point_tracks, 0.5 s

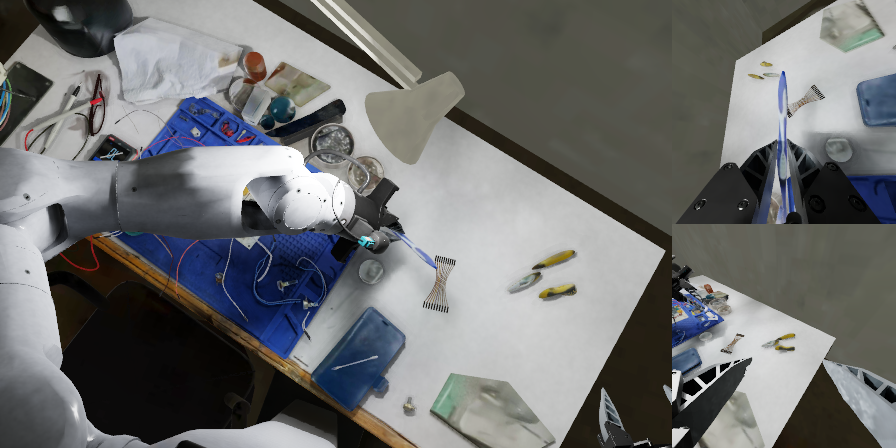R 400 227 721, -3 -65 76, 100 -4 1, 82. L 96 13 871, 66 22 72, -55 79 26, 11. Camera 965, 0 -25 -97
0: (684.5, 487.0, 0.630)
1: (599.1, 396.7, 0.721)
2: (675.6, 393.6, 0.722)
10: (347.7, 214.8, 0.784)
11: (390.3, 239.7, 0.875)
12: (401.4, 224.6, 0.867)

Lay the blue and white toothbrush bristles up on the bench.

10: (343.3, 208.3, 0.773)
11: (413.6, 229.1, 0.820)
12: (419.5, 218.9, 0.809)
